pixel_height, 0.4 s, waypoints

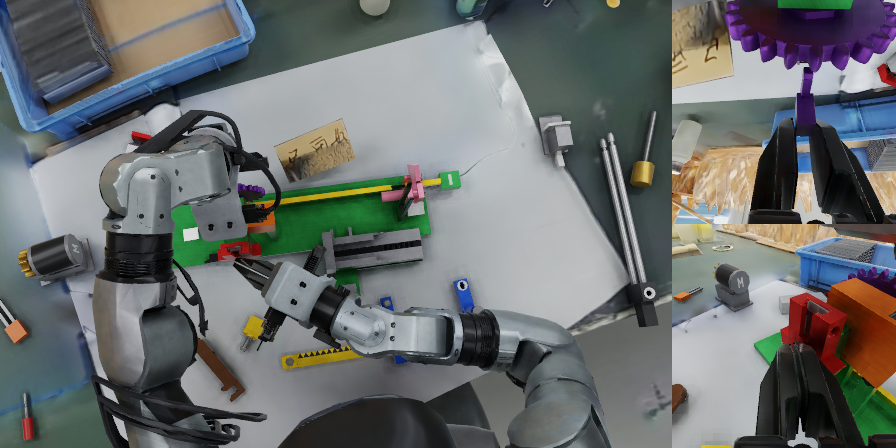R -109 727 80, -87 21 45, 45 0 89, 0. L -133 693 217, -4 90 43, -99 1 -13, 9. Camera 824, 0 98 18, 100 0 0

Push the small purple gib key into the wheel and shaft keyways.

R244266096500500500500 L224147125498499499491
